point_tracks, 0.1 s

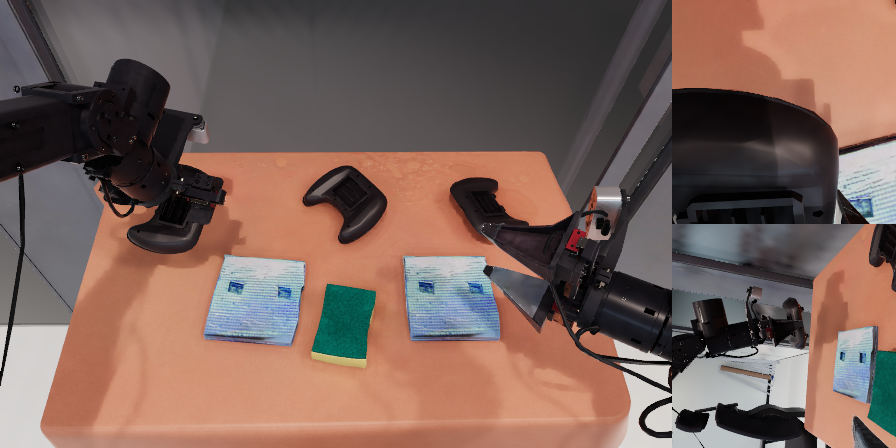R 157 34 525, -82 -35 46, 25 51 82, 82. L -206 -21 711, 11 30 95, 96 22 -18, 69. Camera 649, 0 -62 -79
0: (626.6, 310.7, 0.469)
1: (496.2, 233.4, 0.483)
2: (496.3, 280.9, 0.567)
10: (139.5, 172.6, 0.597)
11: (211.6, 215.1, 0.703)
12: (151.0, 201.1, 0.719)

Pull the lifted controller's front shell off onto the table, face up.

0: (626.6, 310.7, 0.470)
1: (496.2, 233.3, 0.483)
2: (496.4, 280.9, 0.567)
10: (137.2, 183.1, 0.581)
11: (193.9, 211.9, 0.696)
12: (161.7, 198.4, 0.702)
